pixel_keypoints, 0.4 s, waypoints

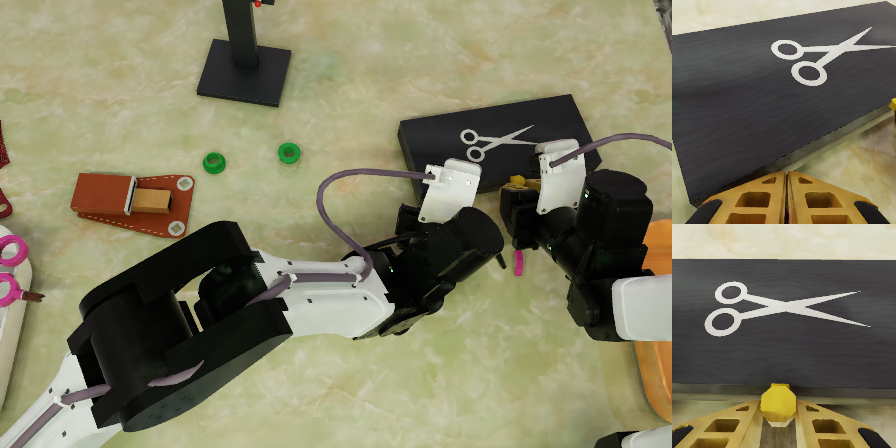R 240 -44 771, -21 -52 83, 97 -19 13, 16. L 149 -29 769, 33 -55 77, 94 26 -22, 2. Camera 707, 4 -42 -91

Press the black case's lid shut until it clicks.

R732525500663457499702447502 L592547498619473502605467500
